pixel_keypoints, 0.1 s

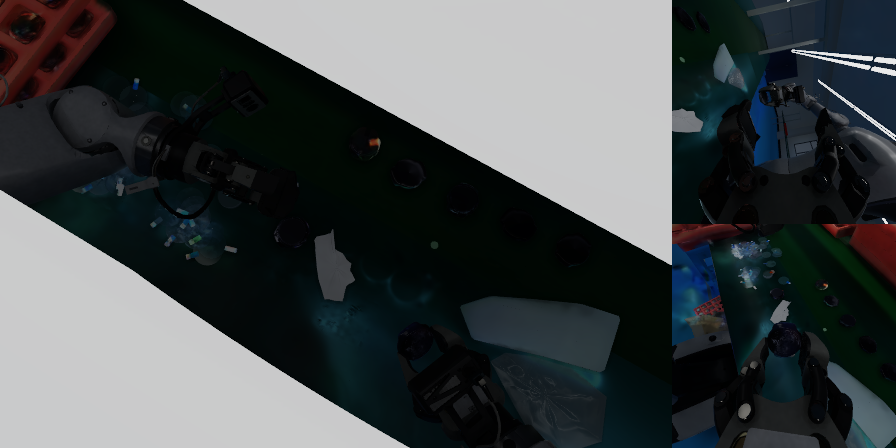R 99 146 760, -53 -60 60, 80 -58 12, 43. L -62 -37 734, 92 33 -20, -16 -14 -98, 80. Camera 933, 0 -23 -97

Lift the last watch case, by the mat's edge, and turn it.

R636772501551672487584632484 L356405500436439497457465503
